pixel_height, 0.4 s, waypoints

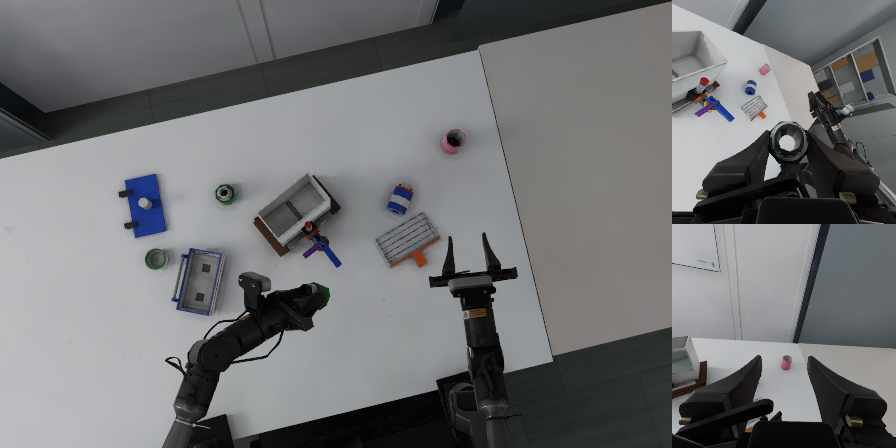R 251 1222 145, -8 15 99, 98 -14 10, 60. L -48 1187 43, 76 44 47, 60 -76 -27, 45. Camera 1499, 0 99 15, 100 0 0

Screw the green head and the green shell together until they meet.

R468243277500500500501 L322291344494513479455
